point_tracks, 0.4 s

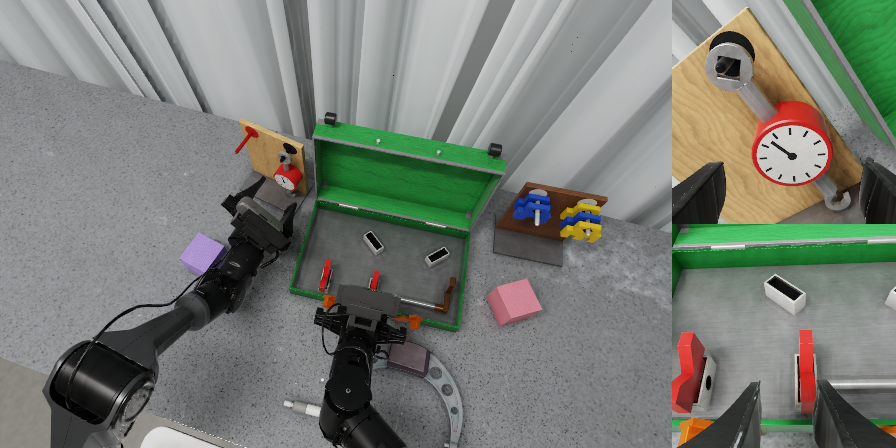R 49 129 741, 15 -43 89, 97 22 -6, 27. L -116 -53 828, 40 -76 51, 72 61 33, 73. Camera 807, 0 -45 -89
0: (356.9, 347.0, 0.635)
1: (351.0, 296.0, 0.743)
2: (377.8, 302.1, 0.740)
10: (243.3, 245.0, 0.766)
11: (293.7, 211.2, 0.843)
12: (256.5, 180.6, 0.812)

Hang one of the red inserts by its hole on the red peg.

0: (361.0, 345.3, 0.640)
1: (357.9, 294.4, 0.748)
2: (384.1, 300.5, 0.742)
10: (242.4, 244.5, 0.765)
11: (292.9, 210.2, 0.841)
12: (255.1, 179.7, 0.810)
